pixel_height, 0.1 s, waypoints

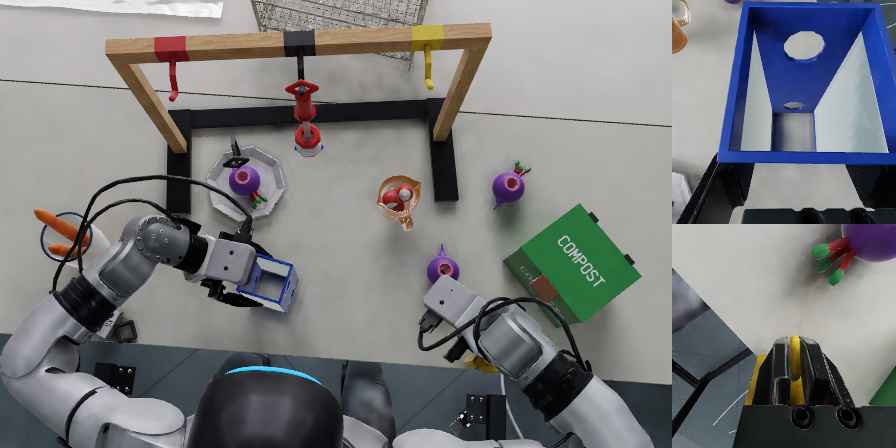R 183 891 67, -8 99 6, 66 1 75, 6. L -102 860 136, 73 64 -21, -28 0 -96, 54. Camera 927, 0 97 25, 100 0 0

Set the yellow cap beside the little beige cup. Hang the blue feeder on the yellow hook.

R469320052500500500494 L262282067500500500459
